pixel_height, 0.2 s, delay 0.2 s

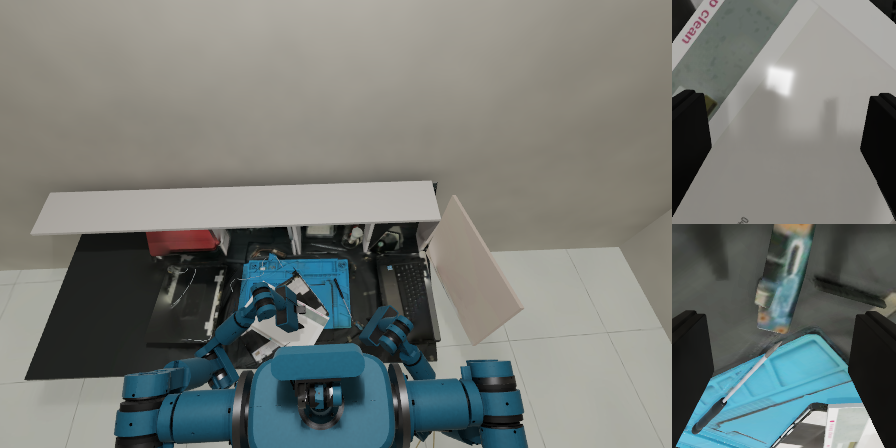R 123 1338 407, -31 92 25, -58 3 -81, 48. L -126 1326 431, 34 94 0, 13 -5 -99, 57. Camera 1400, 1 84 54, 100 -1 0

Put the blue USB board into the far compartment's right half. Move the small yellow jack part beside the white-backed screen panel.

R366329050499525504495 L319336064500549487488
